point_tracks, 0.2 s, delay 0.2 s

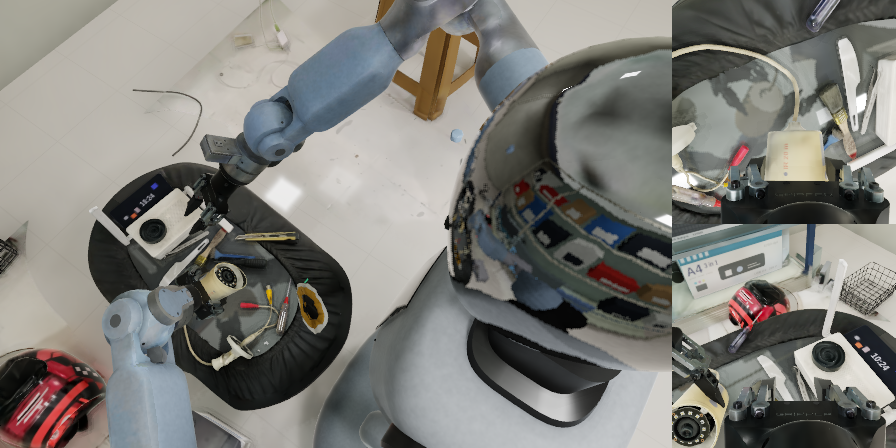R -300 -3 990, -64 54 55, -36 -84 41, 43. L -248 127 1000, 14 -7 99, -52 -85 2, 62. Camera 1030, 0 -43 -90
0: (219.6, 188.6, 0.924)
1: (193.7, 235.3, 0.977)
2: (186.6, 209.8, 1.003)
10: (191.0, 297.6, 0.882)
11: (206.2, 268.2, 1.001)
12: (226.8, 302.1, 0.999)

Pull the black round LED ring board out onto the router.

0: (245.9, 197.2, 0.914)
1: (214.5, 245.1, 0.956)
2: (205.5, 219.7, 0.981)
10: (186.7, 302.2, 0.884)
11: (206.1, 272.8, 1.001)
12: (226.0, 299.4, 0.999)
